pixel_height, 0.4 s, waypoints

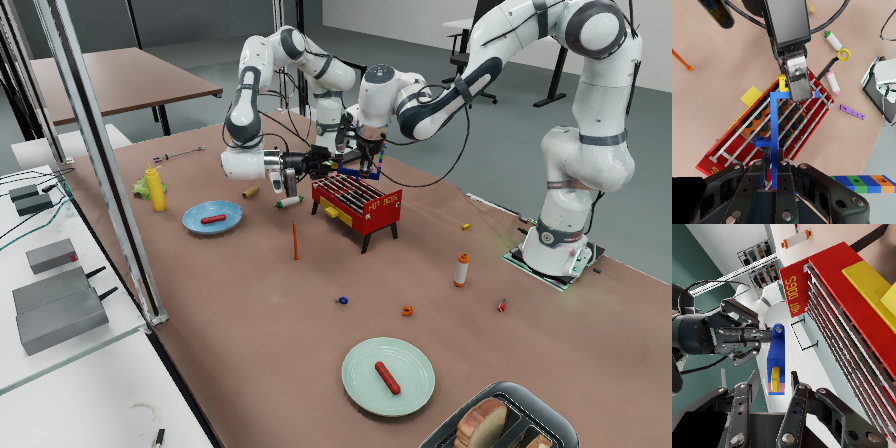R 9 559 1199, 100 1 9, -4 92 39, 43. L 87 574 1155, -5 92 38, 18 -36 91, 8. Camera 806, 0 55 84, 100 0 0

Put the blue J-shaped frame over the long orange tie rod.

R340163245500500500458 L365173232500500500492
